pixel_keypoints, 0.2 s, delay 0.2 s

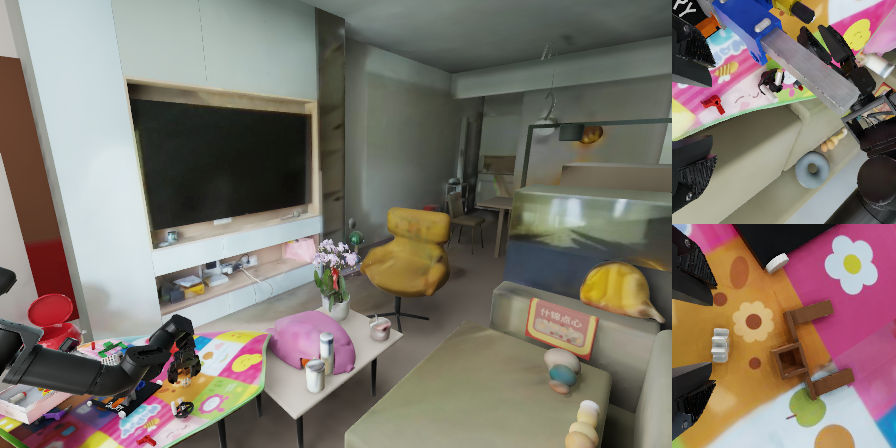R -657 665 1341, -27 83 48, 81 -7 58, 52. L -877 605 1146, 95 32 2, 18 -46 -87, 44. Camera 1021, 0 -97 -24

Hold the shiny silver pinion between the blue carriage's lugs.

R353703506341734504362724508 L233729500259744496269744504
